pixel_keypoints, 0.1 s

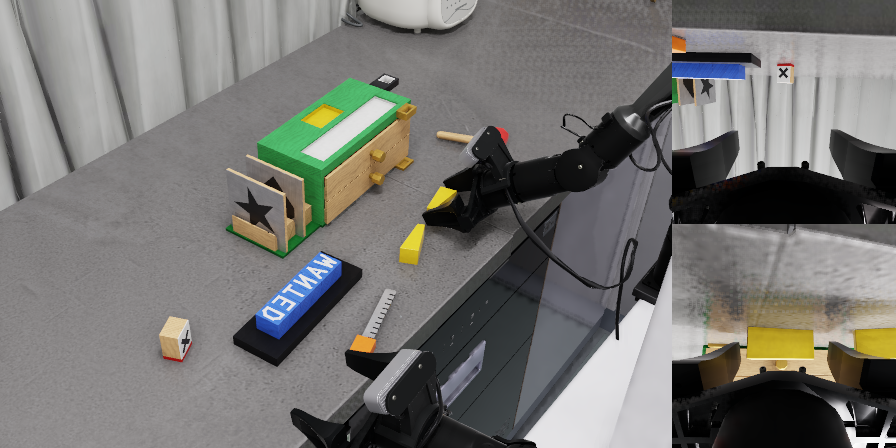R 162 -35 1280, -77 17 62, -44 56 -70, 85. L -5 177 894, -78 -28 56, -61 52 -59, 89. Camera 806, 0 -78 -63

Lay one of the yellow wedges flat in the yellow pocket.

R673442502616434503590492500 L589819500462798500525701500
